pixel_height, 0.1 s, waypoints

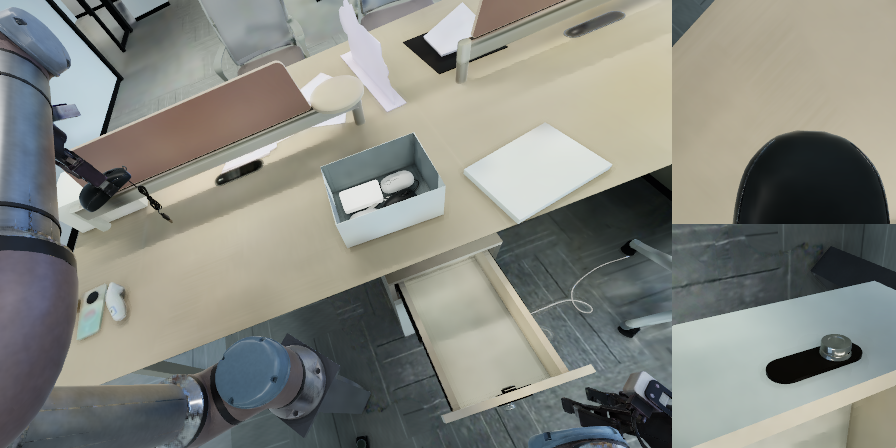R 284 780 28, -55 75 36, -83 -50 -23, 69. L -607 365 416, 0 100 0, -85 0 52, 61. Camera 1012, -21 82 53, 97 25 0

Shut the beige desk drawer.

R578399233500500500501 L120177646500498500460
